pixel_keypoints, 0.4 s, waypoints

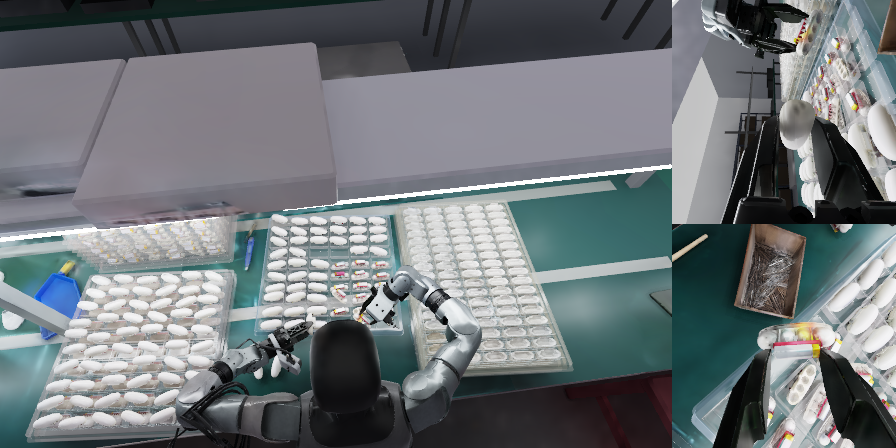R 88 260 986, -53 70 47, -72 -67 18, 33. L -71 278 950, 85 -37 38, -5 66 75, 22. Camera 1079, -3 -57 -82

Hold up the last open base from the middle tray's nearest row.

R555608520522651486515631492 L433686500474657497474649503
